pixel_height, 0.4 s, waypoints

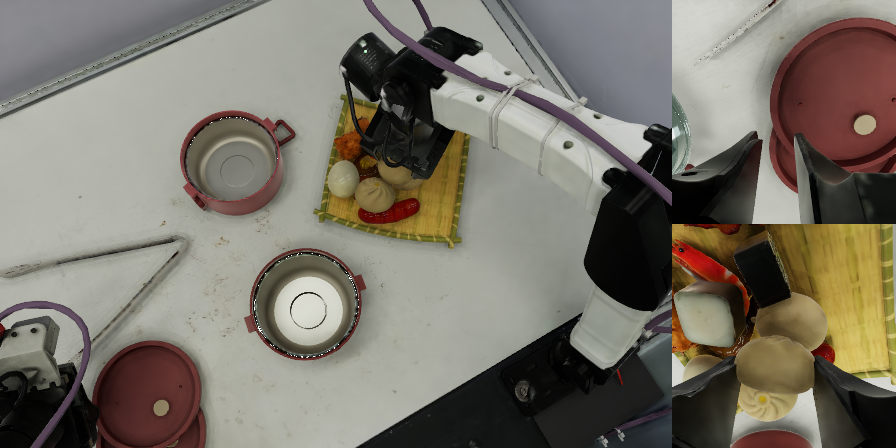R 101 700 292, 16 96 21, 87 -3 -50, 49. L -313 694 -52, -8 90 42, 98 -1 20, 24. Camera 775, 1 96 27, 100 -1 0

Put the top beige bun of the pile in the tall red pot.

R396147162505480502493 L080412081500500500499
